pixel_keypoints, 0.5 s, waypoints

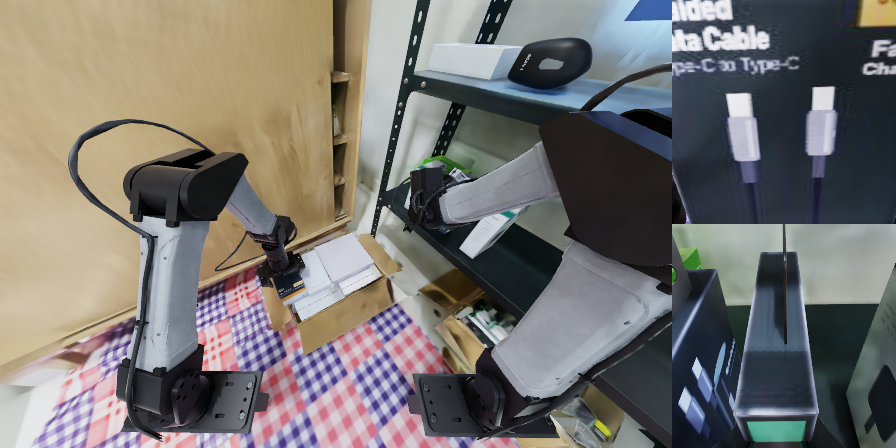R 353 -50 541, 84 -13 53, 48 62 -61, 14. L -179 190 664, 1 71 70, 88 -34 33, 98. Camera 863, 0 -70 -72

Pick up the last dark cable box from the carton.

R598481507611468520627483503 L443549502461570495438586511
